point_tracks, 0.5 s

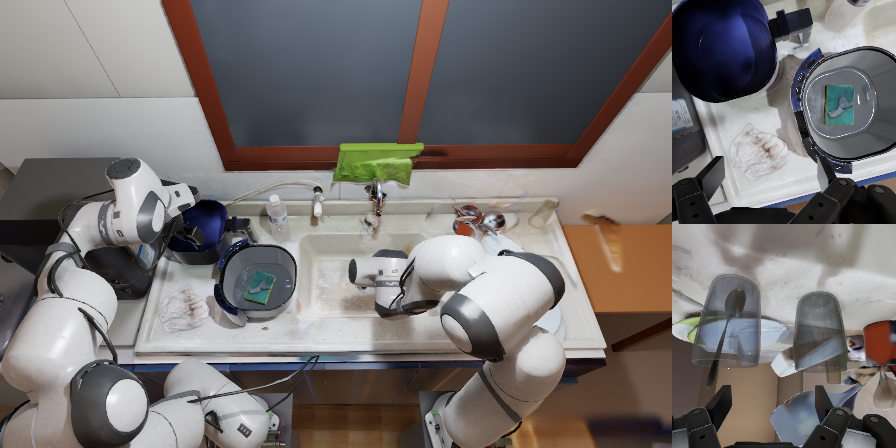R 350 164 1227, 87 9 48, -22 -80 56, 79. L -428 53 1098, 3 48 88, 96 22 -15, 86. Camera 1277, 0 -54 -84
0: (416.9, 274.2, 1.170)
1: (452.1, 289.4, 1.199)
2: (440.4, 262.1, 1.254)
10: (168.2, 222.0, 0.993)
11: (202.4, 246.8, 1.090)
12: (168.7, 238.3, 1.106)

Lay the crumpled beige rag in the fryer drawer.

0: (412.5, 267.6, 1.171)
1: (444.2, 276.1, 1.230)
2: (423.4, 250.4, 1.280)
10: (168.2, 221.9, 0.993)
11: (202.4, 246.7, 1.090)
12: (168.8, 238.3, 1.106)
